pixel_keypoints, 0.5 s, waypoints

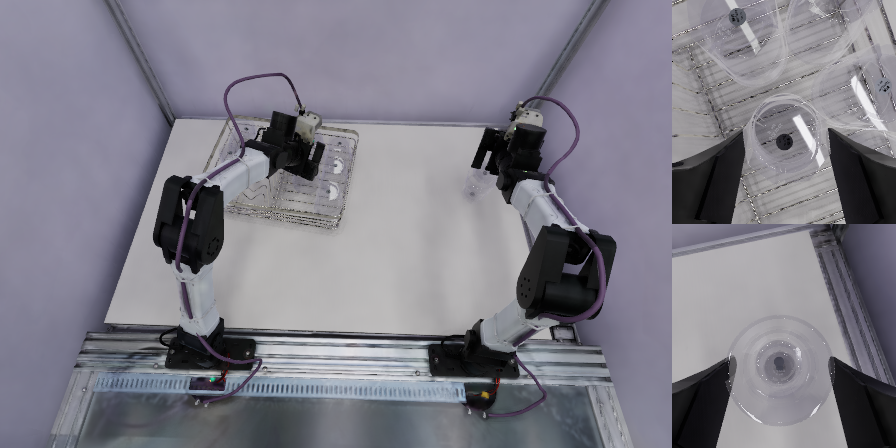R 415 -169 923, 23 -50 83, 96 24 -12, 83. L -86 -163 997, 37 -19 91, 86 44 -26, 68. Camera 889, 1 -50 -87

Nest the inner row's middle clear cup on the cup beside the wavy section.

R661438543637412544670423545 L446402465480408471458393467
